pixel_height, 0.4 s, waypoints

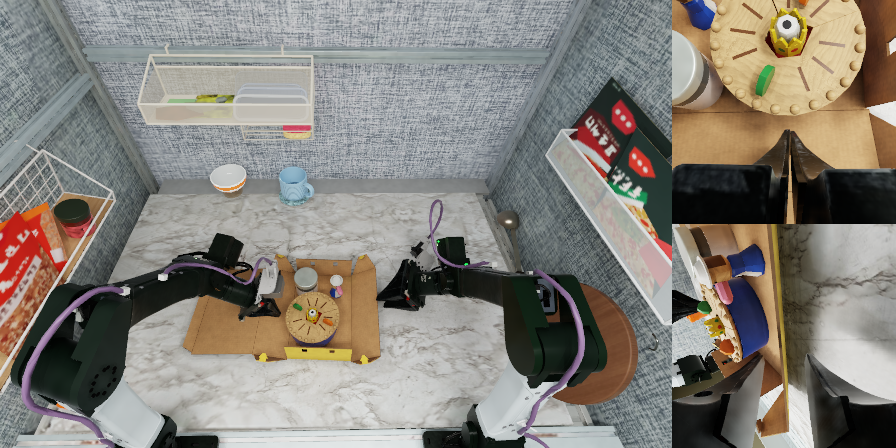R 135 750 396, -77 58 27, 59 81 -7, 34. L -132 739 351, 81 59 -4, -5 0 -100, 0. Camera 806, 1 76 65, 100 -1 0

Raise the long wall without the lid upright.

R378298047504499499501 L281316045500498501500
